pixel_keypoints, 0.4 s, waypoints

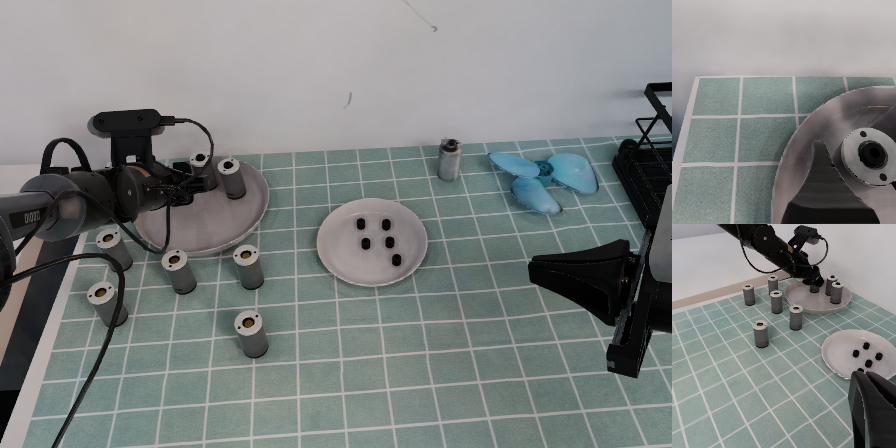R 172 38 459, -80 -11 59, 51 -65 57, 0. L -231 -60 781, 3 -15 99, 100 -4 -4, 38. Camera 566, -5 -67 -74

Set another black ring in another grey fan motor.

R873611500705582500712557500 L286426397347422414306423415
